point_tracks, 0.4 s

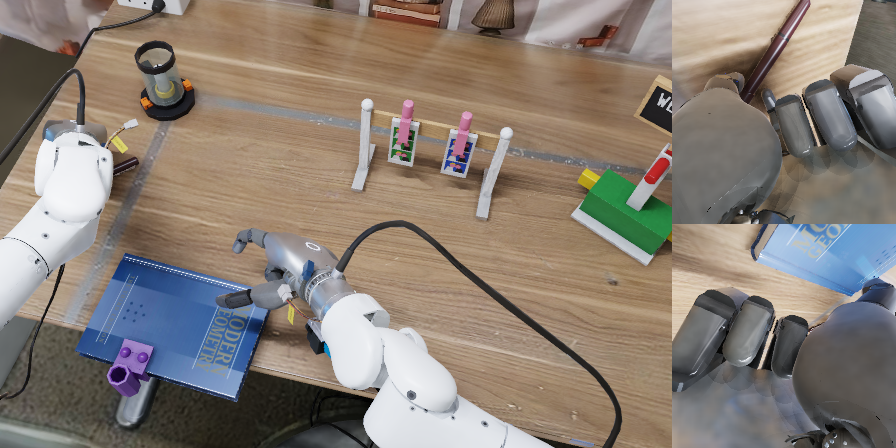R -135 75 904, -67 38 63, -18 75 -64, 73, tips -54 -122 236, -53 -209 236, -11 -138 135, 9 -142 131, 21 -151 119. L -391 -79 1090, -24 56 79, -53 -76 38, 25, tips -52 154 228, -51 188 228, -18 148 133, 0 151 127, 13 162 117. Camera 903, 0 -52 -86
0: (292.7, 247.3, 0.828)
1: (246.1, 252.7, 0.934)
2: (227.4, 307.7, 0.875)
3: (-0.054, -0.122, 0.236)
4: (-0.053, -0.209, 0.236)
5: (-0.011, -0.138, 0.135)
6: (0.009, -0.142, 0.131)
7: (0.021, -0.151, 0.119)
10: (93.6, 126.0, 0.995)
11: (91.9, 165.8, 1.099)
12: (102.9, 186.0, 1.082)
13: (-0.052, 0.154, 0.228)
14: (-0.051, 0.188, 0.228)
15: (-0.018, 0.148, 0.133)
16: (0.000, 0.151, 0.127)
17: (0.013, 0.162, 0.117)

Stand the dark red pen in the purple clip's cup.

0: (292.7, 247.6, 0.829)
1: (246.3, 252.6, 0.935)
2: (227.3, 308.4, 0.874)
3: (-0.054, -0.123, 0.236)
4: (-0.052, -0.208, 0.236)
10: (93.3, 126.0, 0.996)
11: (94.7, 170.9, 1.095)
12: (99.6, 179.8, 1.088)
13: (-0.047, 0.161, 0.224)
14: (-0.047, 0.179, 0.225)
